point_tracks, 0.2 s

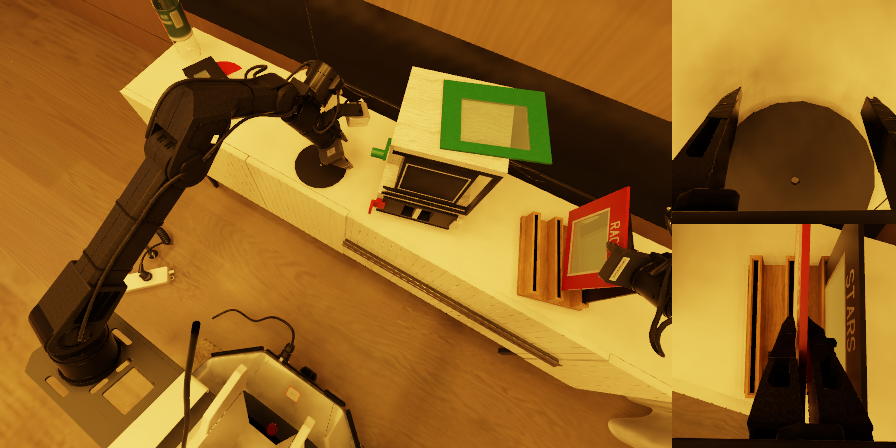R 447 42 495, 20 -37 91, 96 25 -11, 4. L 22 -167 726, 53 23 81, 18 91 -38, 72. Camera 919, 0 -38 -92
0: (678.4, 294.0, 0.386)
1: (609.8, 248.7, 0.496)
2: (625.8, 252.6, 0.494)
10: (315.2, 127.4, 0.628)
11: (349.3, 168.9, 0.709)
12: (341.8, 136.5, 0.743)

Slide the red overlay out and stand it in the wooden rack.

0: (668.6, 292.1, 0.390)
1: (603.8, 248.1, 0.501)
2: (617.0, 251.3, 0.499)
10: (315.2, 127.4, 0.629)
11: (349.3, 169.0, 0.709)
12: (341.7, 136.6, 0.744)
